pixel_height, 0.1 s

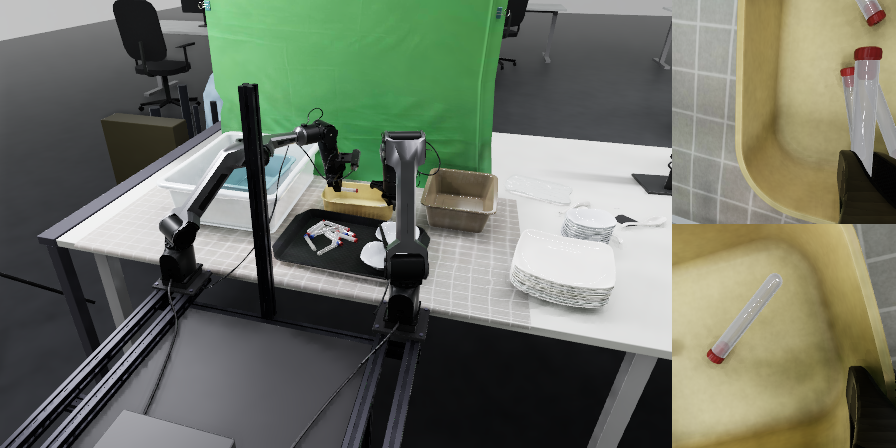R 183 717 1356, 10 94 32, 89 6 -45, 8. L 7 689 1433, 19 95 23, -14 26 -96, 10. Camera 774, 0 50 87, 100 0 0

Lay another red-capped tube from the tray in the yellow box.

R393205057500500500494 L338192052503483497494
